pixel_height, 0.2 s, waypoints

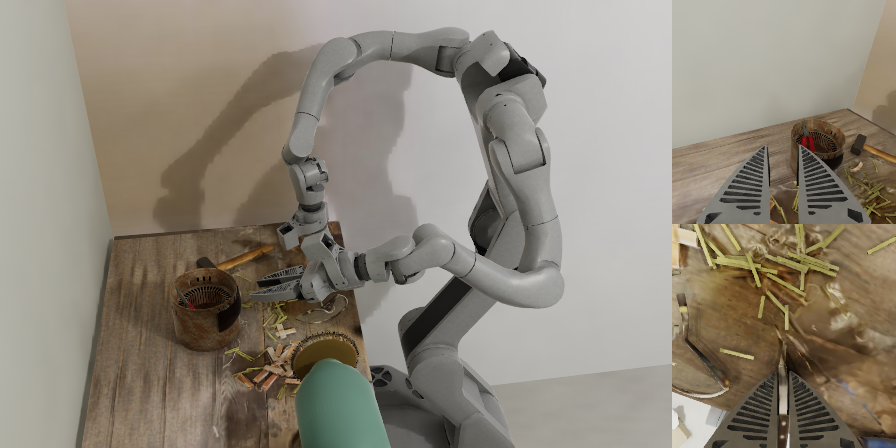R -46 1267 1594, 7 100 4, -49 0 87, 12. L -164 1036 1262, -89 41 20, 22 1 97, 39. Camera 1289, 0 56 83, 100 0 0

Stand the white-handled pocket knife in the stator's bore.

R318270052500500499488 L261289253500500500501
